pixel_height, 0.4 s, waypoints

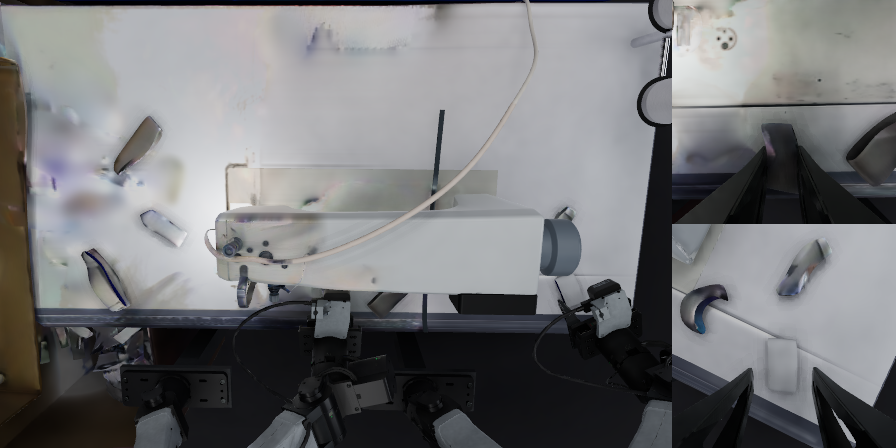R 412 819 -291, -20 89 40, 90 1 44, 59. L -24 828 -306, -1 89 45, 100 1 -1, 30. Camera 857, -2 98 -19, 100 2 0

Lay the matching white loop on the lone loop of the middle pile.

R581299042502500500501 L332304032501500499498
